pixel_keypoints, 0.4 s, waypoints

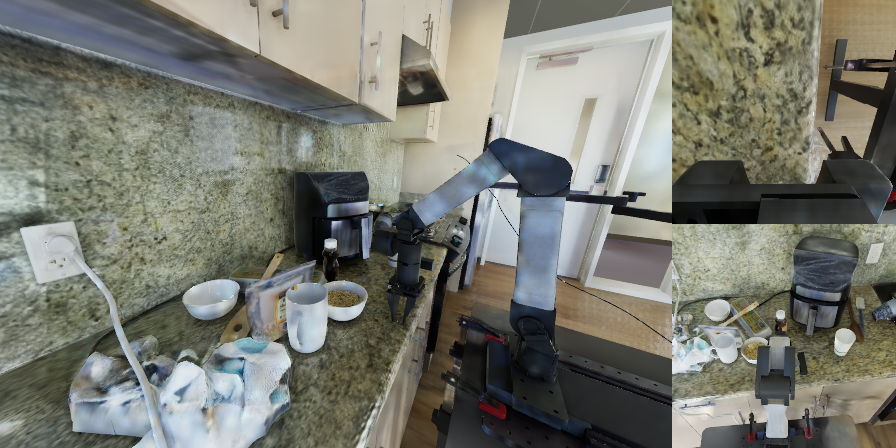R 159 239 592, -1 97 25, 84 14 -53, 24. Camera 392, 2 -97 -26

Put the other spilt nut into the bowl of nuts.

R567569492560633480568637502
